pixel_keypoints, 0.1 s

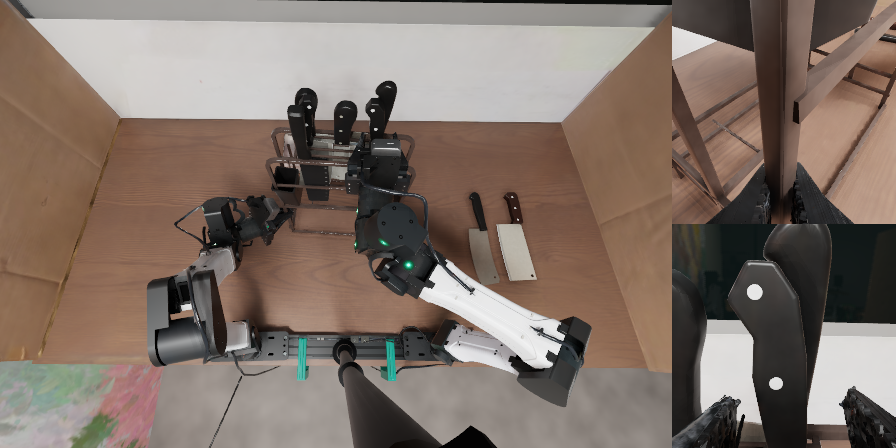R 74 -145 529, 8 -96 25, 99 5 -10, 47. L -128 -31 826, 81 -38 45, 54 78 -31, 11. Camera 895, 1 -38 -93

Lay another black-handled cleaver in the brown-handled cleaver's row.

R537464524518370528559369524 L412510504455489505452480502
